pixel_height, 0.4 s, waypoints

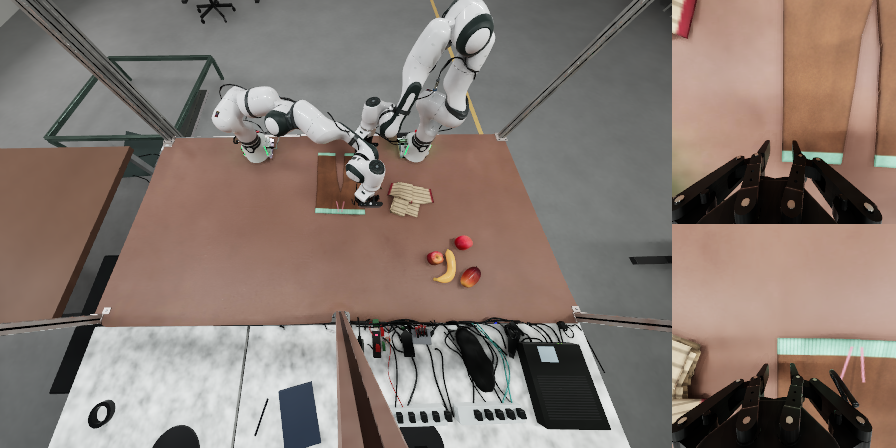R 173 999 495, 0 100 0, -100 0 -2, 38. L 180 994 852, 0 100 -3, -100 0 -1, 38. Camera 1040, 0 94 35, 100 0 0

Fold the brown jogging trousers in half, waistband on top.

R365204042500500500499 L361154044503499500499
